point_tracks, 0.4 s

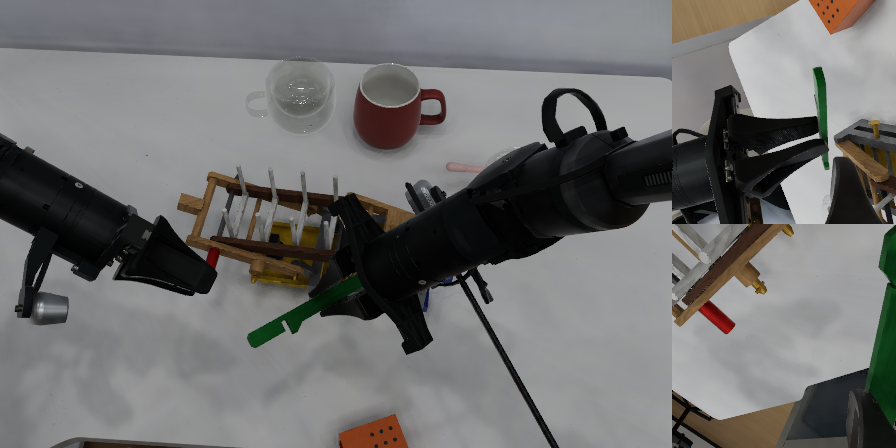R -6 69 597, -64 39 67, 47 88 -6, 13. L -128 50 563, 79 49 37, -48 13 87, 33. Camera 694, 0 -54 -84
0: (422.5, 252.0, 0.517)
1: (321.3, 282.2, 0.598)
2: (338.0, 313.6, 0.596)
10: (63.8, 213.0, 0.519)
11: (183.7, 282.2, 0.586)
12: (201.0, 278.9, 0.539)

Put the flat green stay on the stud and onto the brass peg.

0: (422.3, 251.8, 0.517)
1: (324.4, 288.2, 0.598)
2: (334.4, 307.0, 0.596)
10: (68.0, 228.5, 0.512)
11: (191.6, 297.2, 0.574)
12: (210.9, 286.6, 0.529)
